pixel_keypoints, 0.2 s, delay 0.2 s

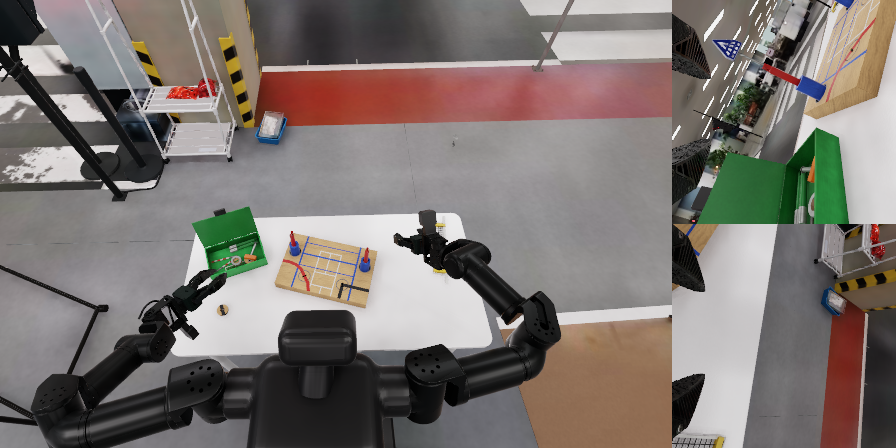R 264 31 1311, -21 -25 95, 97 -19 16, 76. L -400 162 1211, 54 -54 65, -81 -12 57, 57. Camera 1327, -1 -55 -84

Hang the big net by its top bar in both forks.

R597527512570517512596511512 L358605500378567502393574497
